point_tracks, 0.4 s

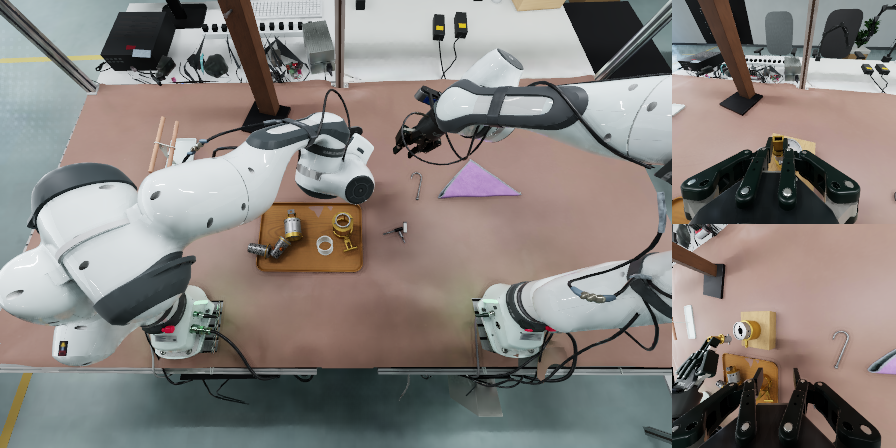R 214 -226 842, -40 33 86, 92 13 38, 50. L -5 -250 880, -15 -49 86, 98 -19 6, 18. Camera 935, -1 -35 -94
0: (430.1, 128.6, 0.739)
1: (394.3, 150.1, 0.829)
2: (412.5, 155.2, 0.855)
10: (340.5, 158.9, 0.777)
11: (340.2, 147.7, 0.881)
12: (328.9, 149.7, 0.878)

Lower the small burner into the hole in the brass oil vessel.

0: (430.0, 128.6, 0.739)
1: (394.3, 150.1, 0.829)
2: (412.4, 155.2, 0.855)
10: (346.1, 159.8, 0.796)
11: (341.6, 143.8, 0.889)
12: (335.7, 144.9, 0.888)
